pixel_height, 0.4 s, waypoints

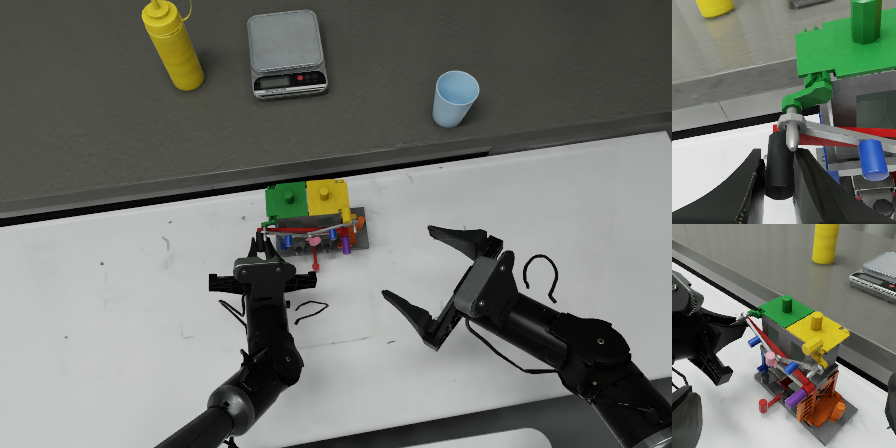R 103 550 170, -75 34 57, 60 -2 80, 98. L -122 667 236, -19 37 91, 96 25 10, 14. Camera 794, 0 92 38, 100 0 0

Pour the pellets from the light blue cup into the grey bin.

R416259234495507500501 L263246133501501502486
